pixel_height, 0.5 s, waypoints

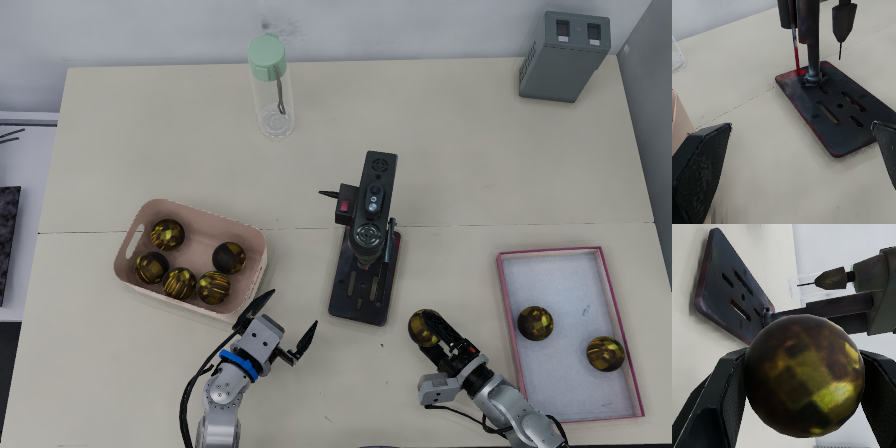R 147 979 232, -64 17 75, 8 -95 29, 56. L -64 962 254, 56 26 79, 80 9 -59, 80. Camera 1079, 1 92 39, 100 -1 0

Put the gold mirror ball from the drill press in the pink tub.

R363332093524470486489 L328341107498534487501
